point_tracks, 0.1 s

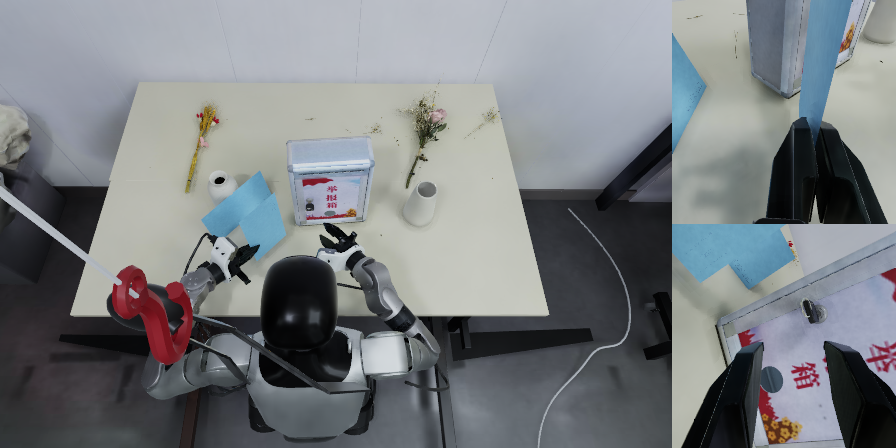R -26 19 990, -63 -57 52, 28 -80 -53, 31. L -194 54 1004, 67 -50 55, 73 59 -34, 2. Camera 1019, 1 -47 -88
0: (358.0, 263.2, 0.927)
1: (322.1, 240.4, 1.003)
2: (327.9, 223.5, 0.976)
10: (215.1, 274.5, 0.938)
11: (259.0, 249.1, 1.000)
12: (253.1, 243.6, 1.008)

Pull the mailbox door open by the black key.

0: (341.5, 265.1, 0.933)
1: (318.1, 232.9, 1.016)
2: (321.2, 219.1, 0.977)
10: (214.9, 275.4, 0.938)
11: (258.4, 249.8, 1.001)
12: (252.9, 244.8, 1.008)
